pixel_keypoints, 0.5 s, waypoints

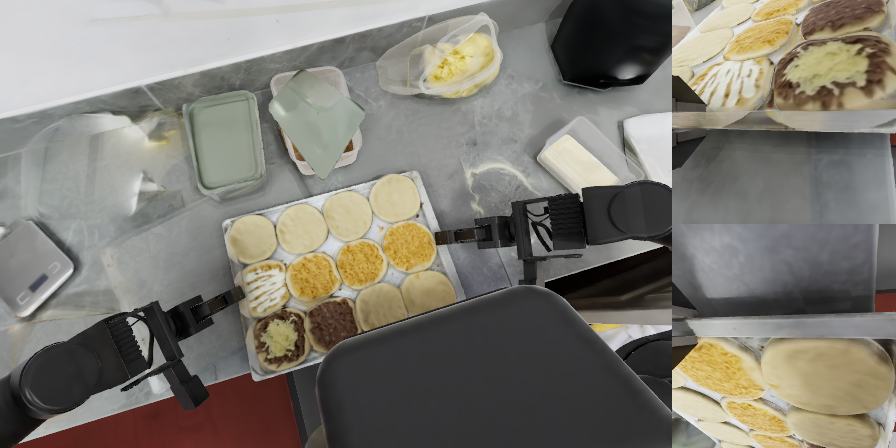R 216 28 724, -71 12 70, -70 -1 -71, 14. L -195 137 694, 56 -24 79, -69 39 61, 13. Camera 754, 0 -26 -97

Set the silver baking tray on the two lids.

R687502395619514398613514409 L326657385389610395395605404
